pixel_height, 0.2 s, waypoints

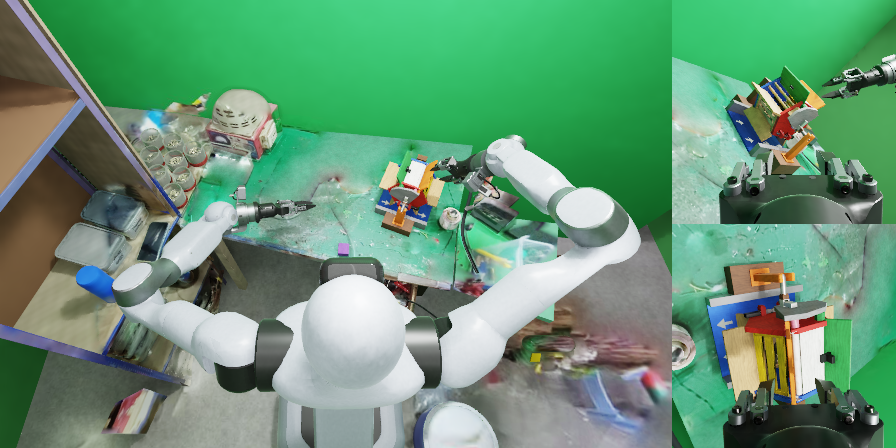R 342 1009 738, -37 82 43, -75 -54 38, 47. L -76 1075 659, 96 14 24, 27 -70 -66, 49. Camera 1247, 1 88 48, 100 -1 0

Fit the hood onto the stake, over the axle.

R436174243498513509504 L311205171500500500501
